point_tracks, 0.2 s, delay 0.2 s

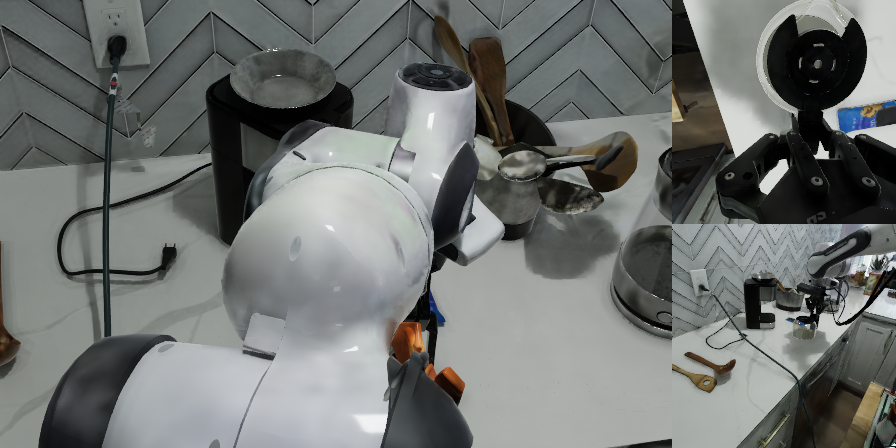R 86 116 1026, -2 74 67, 2 -67 74, 28. Camera 879, 1 -74 -68
0: (416.7, 248.5, 0.945)
1: (409.5, 336.6, 1.008)
2: (407.7, 306.1, 1.044)

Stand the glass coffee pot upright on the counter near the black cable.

0: (420.4, 234.7, 0.928)
1: (412.2, 316.3, 1.001)
2: (411.5, 303.5, 1.016)
